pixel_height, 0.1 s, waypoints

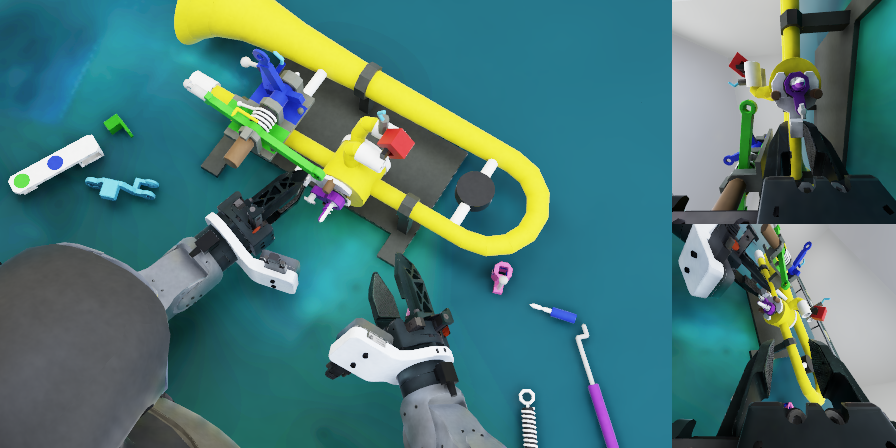R 53 835 268, -25 15 96, 54 -80 26, 36. L -37 877 385, 74 0 67, -1 100 1, 14. Camera 949, 0 93 36, 100 0 0

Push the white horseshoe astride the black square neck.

R388273113500499499501 L311189074499505499486
